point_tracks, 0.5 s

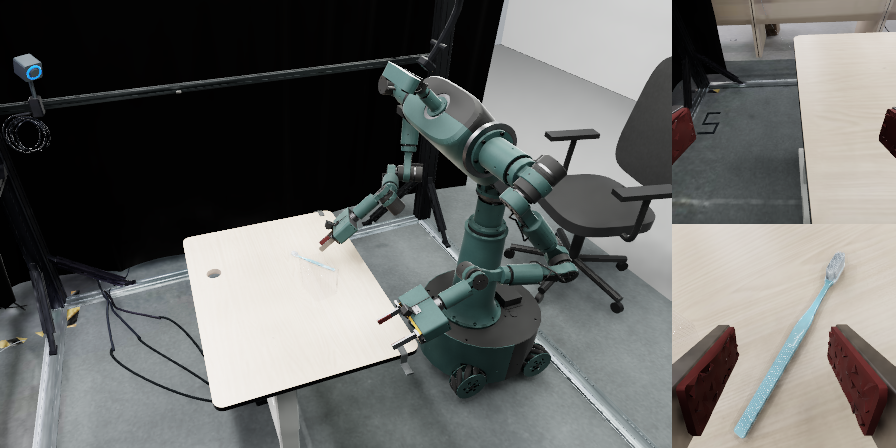R -45 73 1742, -72 65 24, -1 -36 93, 41. L 141 288 1325, -87 48 -5, -33 -51 79, 86. Camera 1120, 0 -83 -56
0: (348.1, 222.5, 1.713)
1: (322.9, 248.4, 1.713)
2: (323.2, 241.4, 1.771)
10: (428.2, 310.0, 1.331)
11: (381.1, 319.0, 1.367)
12: (397.6, 346.3, 1.283)

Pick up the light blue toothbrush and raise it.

0: (349.2, 233.9, 1.697)
1: (322.0, 257.1, 1.713)
2: (323.5, 247.9, 1.766)
10: (428.2, 310.0, 1.331)
11: (381.1, 318.9, 1.367)
12: (397.7, 346.3, 1.283)
